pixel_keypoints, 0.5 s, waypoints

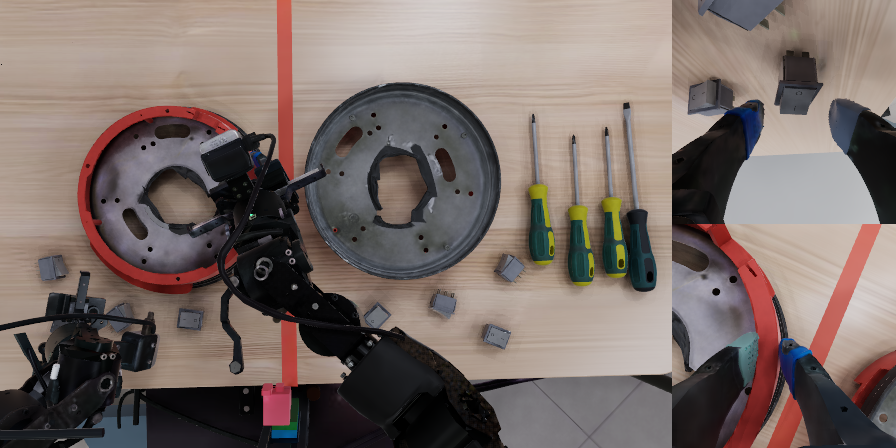R -108 -76 734, -24 -61 75, 91 -41 -4, 13. L -344 130 757, -52 -8 85, -19 98 -2, 41. Camera 808, 4 0 -100

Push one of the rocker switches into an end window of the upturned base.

R424495500404413502419402503 L244691512227665511229642510
